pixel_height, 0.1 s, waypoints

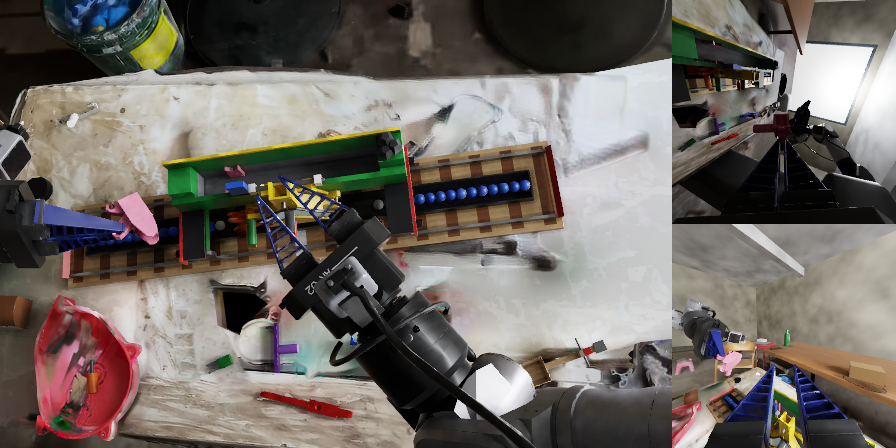R -160 573 196, -64 -25 73, 76 -4 65, 28. L -332 589 173, 94 34 8, 32 -93 21, 8. Camera 855, -16 95 27, 99 17 0

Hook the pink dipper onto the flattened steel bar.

R272190284501500500501 L162192301488460470492
